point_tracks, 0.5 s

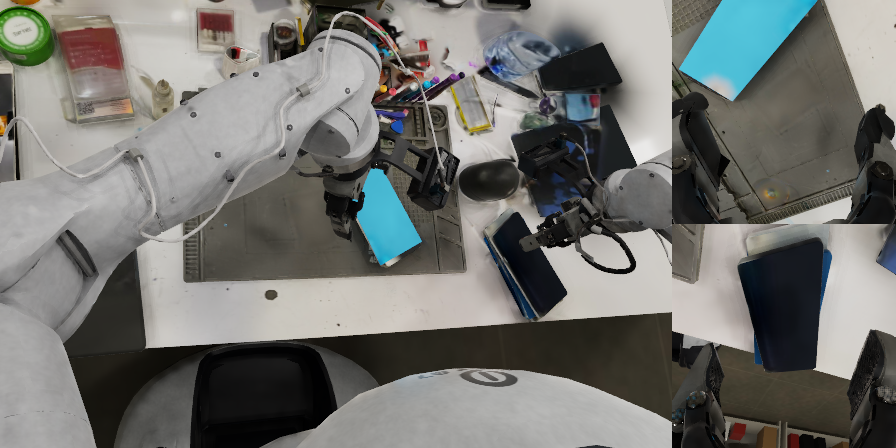R 326 13 898, -28 23 93, 84 -41 35, 91. L 28 -32 769, 14 37 92, -33 89 -31, 92. Camera 856, 28 -22 -93
0: (600.6, 213.2, 0.786)
1: (519.8, 247.4, 0.878)
2: (570.9, 217.8, 0.918)
10: (345.7, 156.9, 0.659)
11: (343.4, 237.8, 0.752)
12: (370.5, 163.5, 0.786)

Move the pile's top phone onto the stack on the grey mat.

0: (600.6, 213.3, 0.786)
1: (519.6, 247.7, 0.878)
2: (571.1, 217.8, 0.918)
10: (389.9, 150.5, 0.687)
11: (362.9, 232.0, 0.772)
12: (412.1, 176.5, 0.811)
